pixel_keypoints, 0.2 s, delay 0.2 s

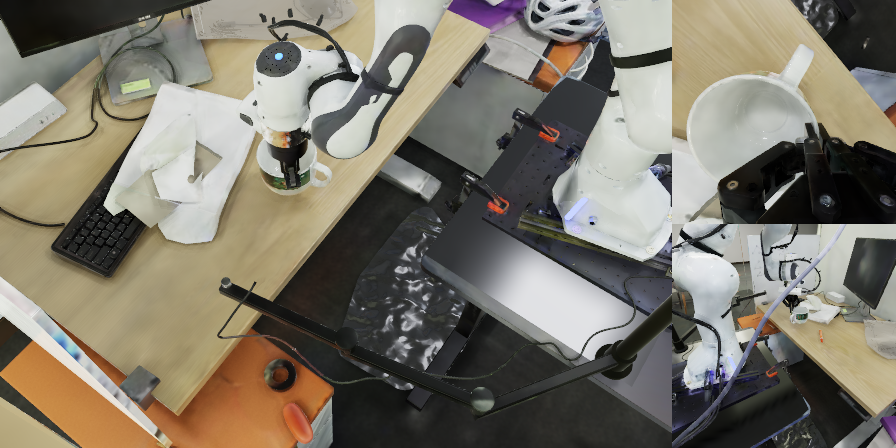R -88 -86 1294, 0 47 88, 18 87 -47, 6. Camera 1183, 0 -51 -86

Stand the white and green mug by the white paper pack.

R436414485440458486441471488
